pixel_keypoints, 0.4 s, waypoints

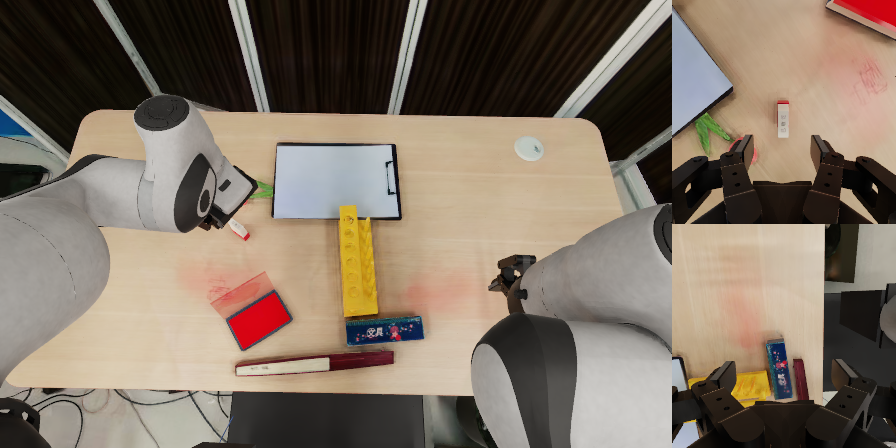R 233 137 552, -2 37 93, -5 93 -37, 85. L -225 -25 805, 0 37 93, -59 75 -30, 52. Camera 867, 0 -37 -93

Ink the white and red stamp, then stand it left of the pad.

L388471605391523591414484591
